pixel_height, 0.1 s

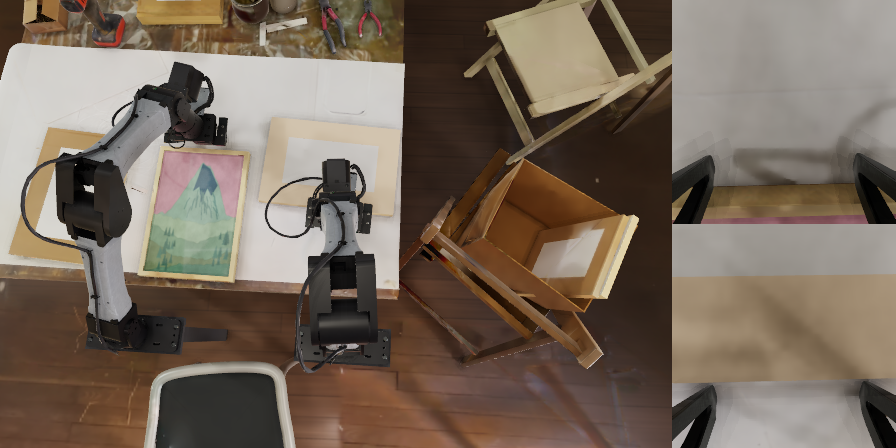R -1 1024 270, 2 98 18, 99 0 -11, 98. L -333 1014 473, 2 99 17, 100 -1 -7, 98. Camera 1039, -1 97 24, 100 1 0

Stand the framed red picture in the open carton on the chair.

R339220011499501499500 L206141010499500502500
